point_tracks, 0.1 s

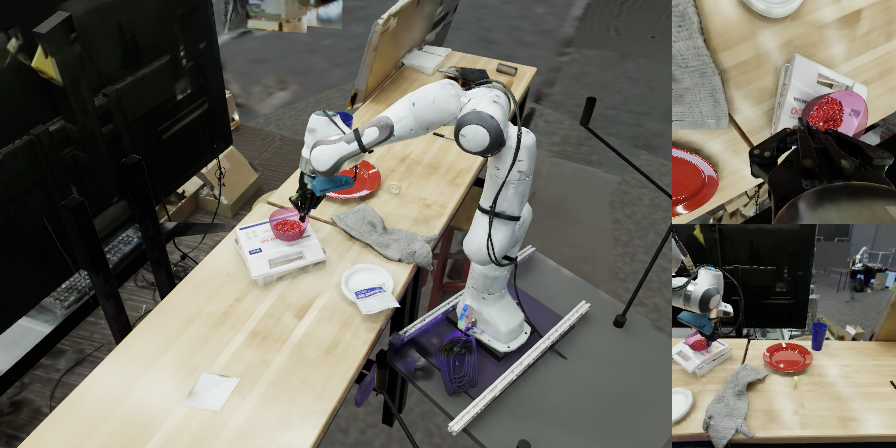R -100 -19 1741, -21 84 51, -74 20 -64, 4. Camera 1231, 0 -76 -65
0: (310.5, 183.6, 1.680)
1: (306.3, 217.2, 1.748)
2: (300.2, 218.7, 1.733)

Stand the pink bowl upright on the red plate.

0: (309.9, 174.2, 1.660)
1: (305.8, 209.0, 1.726)
2: (300.6, 210.3, 1.713)
